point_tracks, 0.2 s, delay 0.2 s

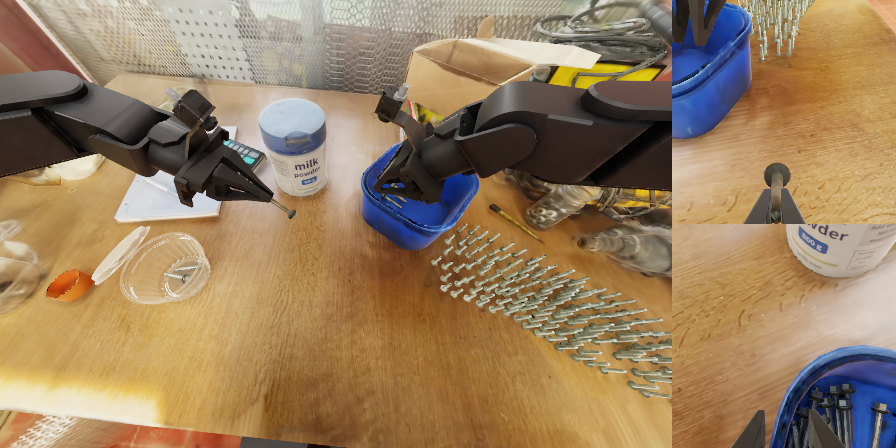R 77 -68 347, -56 18 81, 44 -76 48, 20. L -106 -43 310, 87 41 29, -22 83 -51, 4. Base. Camera 410, 1 -52 -85
0: (457.3, 149.0, 0.251)
1: (378.5, 191.3, 0.338)
2: (386.6, 175.2, 0.357)
10: (176.0, 153.3, 0.276)
11: (260.9, 200.9, 0.304)
12: (267.4, 188.5, 0.316)
base: (0.000, 0.000, 0.000)

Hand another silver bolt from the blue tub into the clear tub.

0: (481.2, 143.4, 0.251)
1: (398.9, 186.8, 0.344)
2: (407.8, 172.2, 0.362)
10: (143.1, 161.3, 0.268)
11: (234.2, 209.6, 0.303)
12: (240.4, 198.9, 0.313)
